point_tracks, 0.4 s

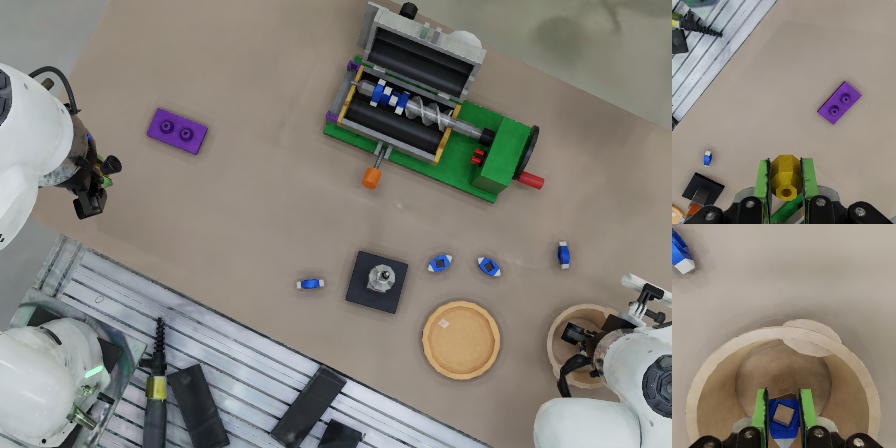R 398 182 1254, 6 -2 100, 90 42 -5, 22. L -296 -63 994, 0 12 99, -31 -94 11, 23. Camera 1325, 0 -11 -99
0: (613.5, 355.1, 1.134)
1: (579.6, 335.1, 1.255)
2: (604.3, 346.6, 1.253)
10: (62.9, 153.4, 0.875)
11: (90.5, 157.0, 0.996)
12: (100.2, 189.4, 0.991)

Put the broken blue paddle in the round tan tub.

0: (607.8, 354.4, 1.155)
1: (580.9, 337.5, 1.275)
2: (592.5, 342.9, 1.274)
10: (63.0, 153.5, 0.875)
11: (93.2, 165.7, 0.995)
12: (97.8, 180.9, 0.993)
